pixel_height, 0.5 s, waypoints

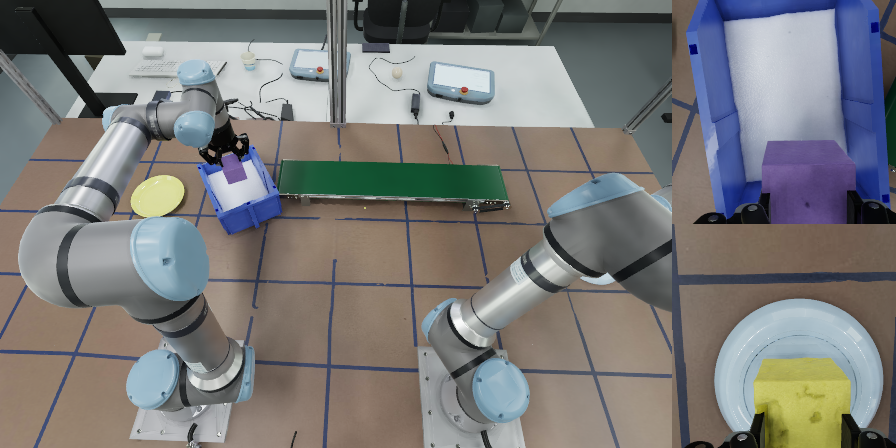R 822 930 485, 0 100 0, -100 0 3, 50. L -316 793 691, 0 100 1, 93 0 38, 50. Camera 1028, -1 85 52, 100 1 0

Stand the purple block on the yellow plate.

R612247095500501500460 L181161201500471500460
